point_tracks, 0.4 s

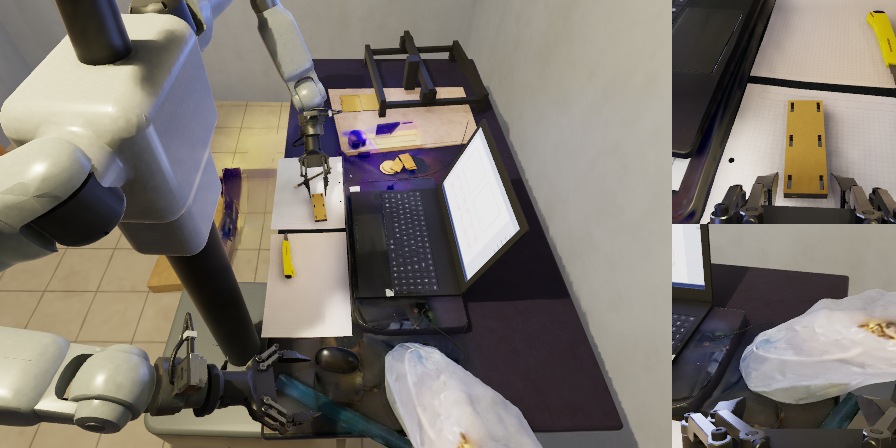R -39 274 676, 80 20 56, 24 76 -61, 89. L -55 -92 1202, 10 99 11, -99 11 -9, 45. Camera 901, 0 -63 -78
0: (247.1, 387.6, 0.609)
1: (306.6, 354.8, 0.709)
2: (319.6, 419.8, 0.642)
10: (313.3, 153.3, 1.189)
11: (306.9, 194.6, 1.199)
12: (328.3, 192.3, 1.205)

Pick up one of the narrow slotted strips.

10: (312.5, 147.4, 1.178)
11: (309.4, 188.8, 1.189)
12: (324.3, 187.2, 1.193)
